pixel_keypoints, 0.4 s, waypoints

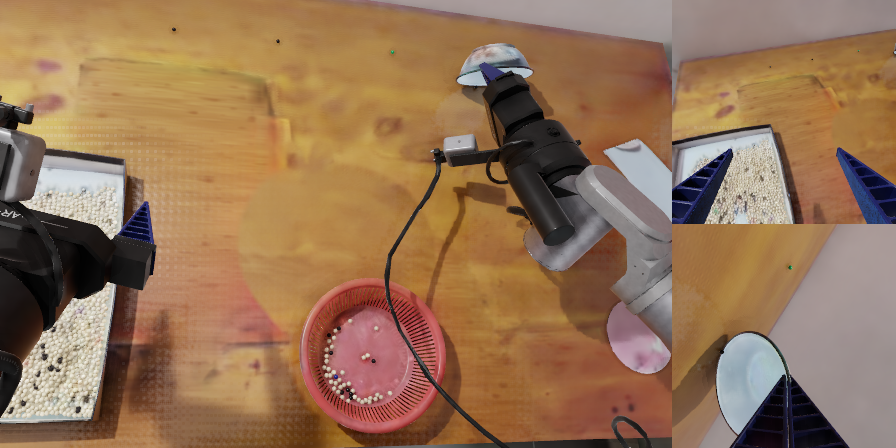R 216 -225 780, -28 -73 62, -39 -51 -77, 3. L -223 -27 472, 5 -54 84, 96 26 11, 103. Camera 699, 20 -32 -93

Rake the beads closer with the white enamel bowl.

R692383483652310483649297487
